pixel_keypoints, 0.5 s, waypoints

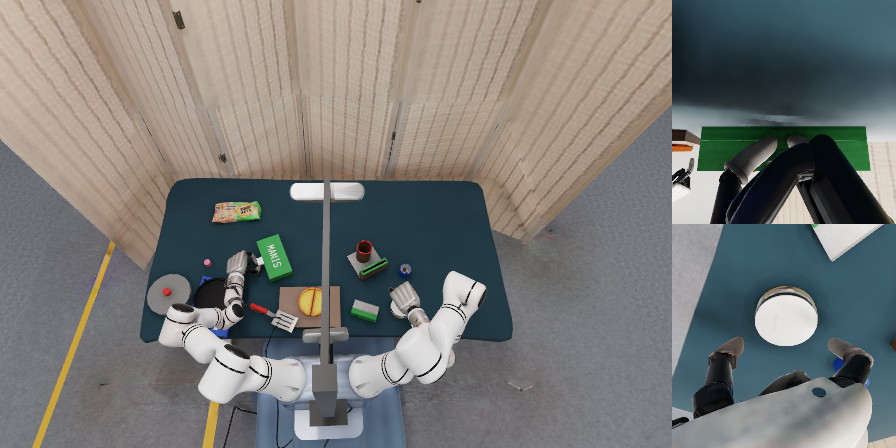R 246 291 1373, 24 34 91, -54 -73 42, 86, tips 13 77 140, 6 153 151, -8 78 94, -25 81 77, -43 76 77. L -309 162 1490, 76 0 65, -38 -81 45, 10, tips 16 97 112, 43 108 138, 34 76 79, 51 74 70, 61 80 51. Camera 1396, 1 -49 -87

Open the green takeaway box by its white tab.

R564610500577639498557599502t500501499 L399553476427549478428555481
